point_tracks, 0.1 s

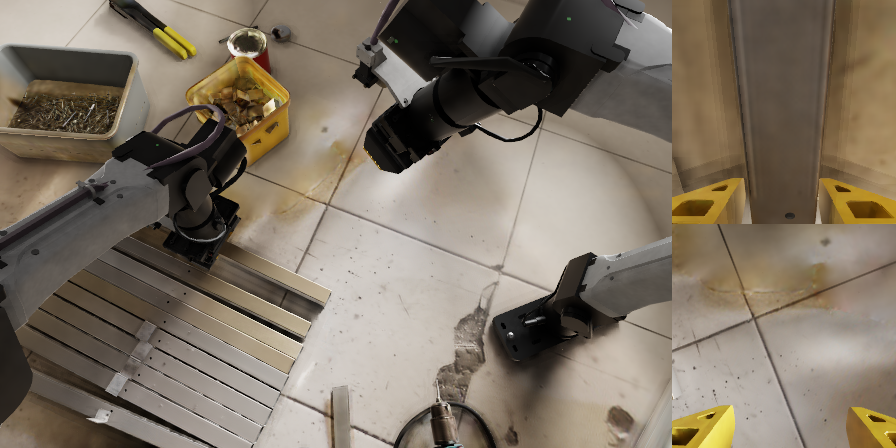R 73 -110 553, -33 8 94, 70 -65 30, 50. L -191 35 707, -3 40 92, 43 -83 37, 32. Camera 683, 3 -39 -92
0: (451.1, 103.6, 0.440)
1: (376.4, 152.5, 0.542)
2: (413.5, 119.1, 0.563)
10: (195.2, 214.6, 0.596)
11: (223.8, 232.2, 0.716)
12: (206.3, 260.2, 0.697)

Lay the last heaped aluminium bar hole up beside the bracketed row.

0: (450.8, 103.8, 0.440)
1: (376.2, 152.6, 0.542)
2: (413.4, 119.2, 0.563)
10: (193.5, 212.1, 0.588)
11: (223.1, 229.7, 0.709)
12: (203.2, 260.5, 0.687)
